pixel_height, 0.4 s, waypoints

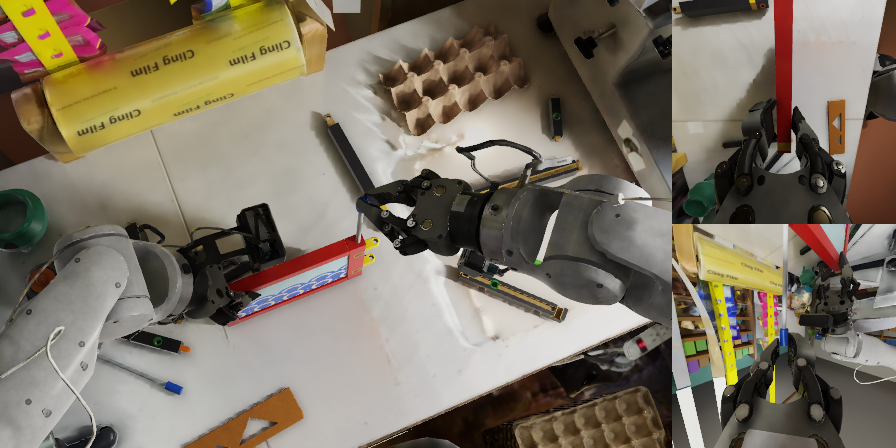R 36 755 263, -80 51 32, -37 1 -93, 11. L -114 912 208, 46 86 19, 38 1 -93, 19. Camera 1063, 0 95 30, 100 0 0

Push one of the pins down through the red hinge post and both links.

R367225235501500499489 L246286151500500500484
